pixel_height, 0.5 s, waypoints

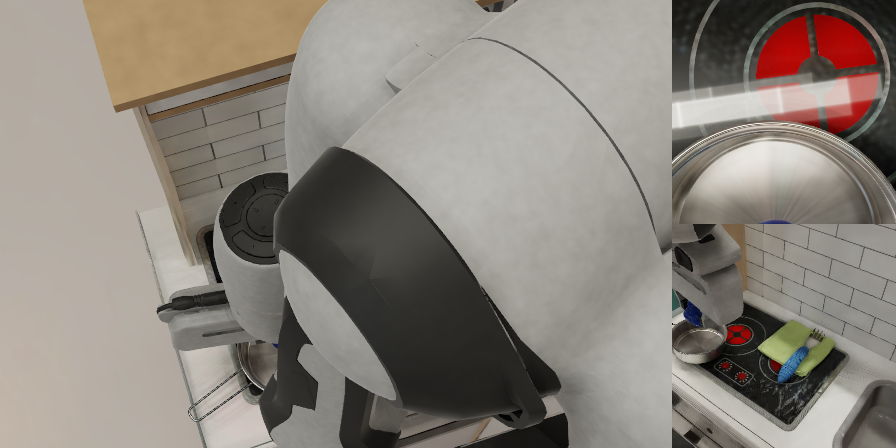R -44 971 267, 0 100 0, 99 0 16, 43. Camera 1051, 0 93 36, 100 0 0

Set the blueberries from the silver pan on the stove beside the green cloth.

R288333076499500500457
